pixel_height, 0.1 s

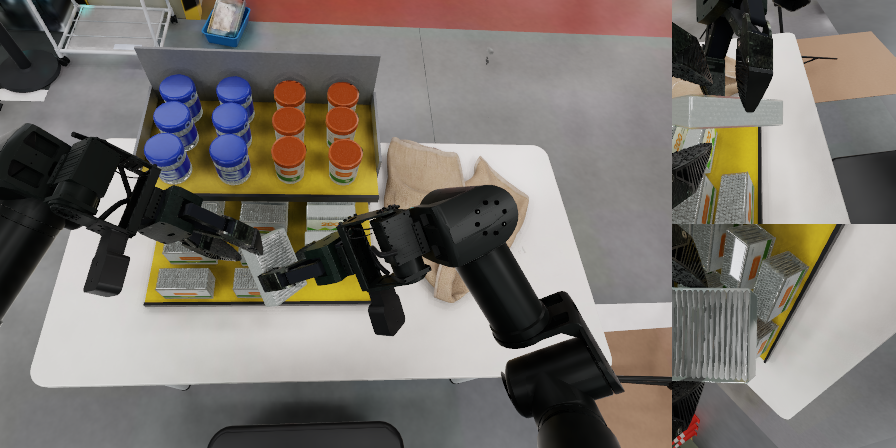R -66 646 232, -70 71 10, -59 -49 -64, 77. L -100 603 242, 69 71 -9, -71 70 10, 55. Camera 866, 5 89 44, 100 -6 0

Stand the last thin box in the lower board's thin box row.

R274269220500500500460 L254255259500500499500
